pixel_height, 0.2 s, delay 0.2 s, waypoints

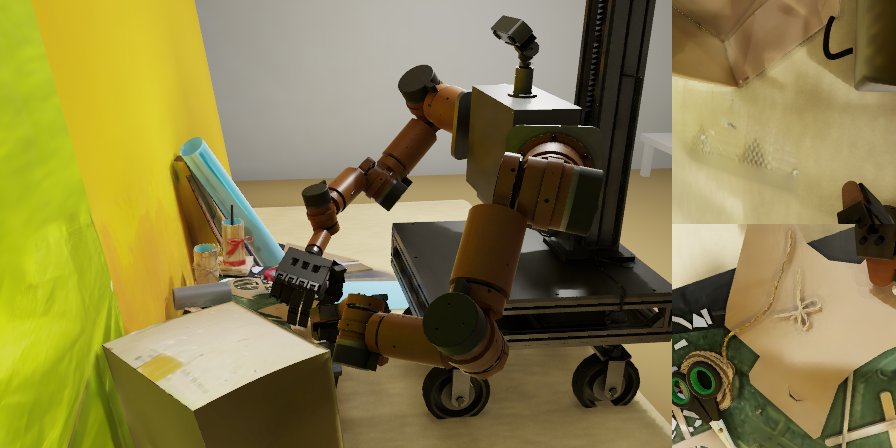R -75 893 1695, 0 100 5, 77 -3 64, 34, tips -96 -77 146, -93 -110 148, -69 -128 146, -38 -90 41, -19 -109 35. L 62 883 1491, 32 90 -31, -73 44 52, 151, tips -95 47 167, -183 207 114, -158 228 107, -37 91 42, -19 109 34. Camera 911, 0 34 94, 100 0 0

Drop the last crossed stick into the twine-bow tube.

R308322017503501497499t500499499i500500500m499499500r500500501l499500499 L362358028499501500499t500499500i500500499m500501501r500500500l500500501
